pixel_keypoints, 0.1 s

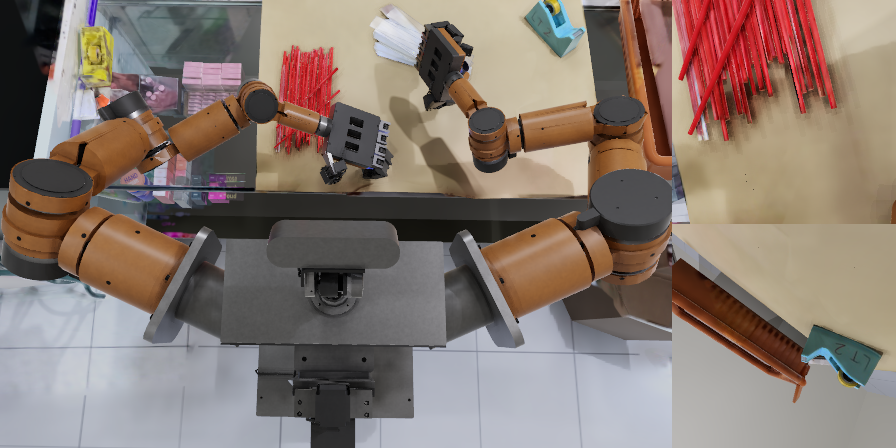R 330 -412 1314, 84 -12 53, 17 99 -4, 28, tips -97 -78 145, -96 -114 149, -63 -118 143, -38 -90 41, -19 -109 34. L 35 -136 1303, -32 31 89, 83 -37 42, 70, tips -94 70 152, -115 139 149, -91 156 143, -36 90 43, -19 109 34. Camera 1270, 0 -22 -98

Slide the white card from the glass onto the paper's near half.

R592260500625252500628274500t501500500i500500501m500500500r500500500l500500500 L531391500526414499500429501t500500500i500500500r500500500l500500500
